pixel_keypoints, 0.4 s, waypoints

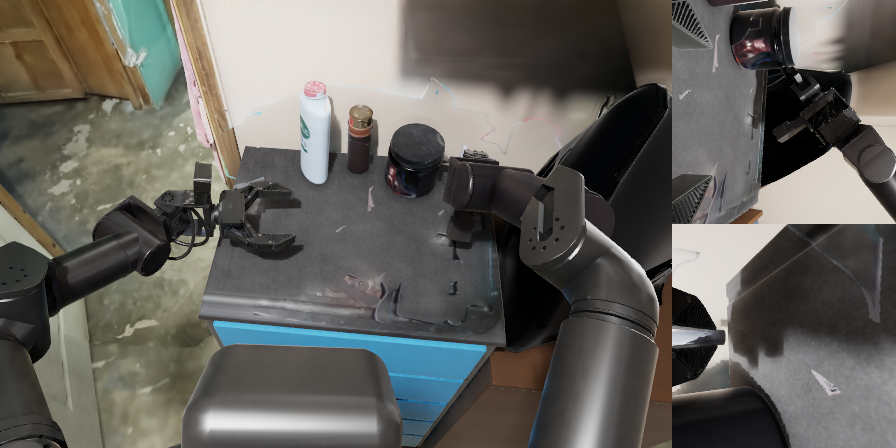R 285 -135 1091, 15 -25 96, -98 -16 11, 13. L -69 -16 955, 99 2 16, 8 82 -57, 103. Camera 867, 0 -57 -82

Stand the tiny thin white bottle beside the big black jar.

R631426502629414503620412501 L405486500467529498465450502
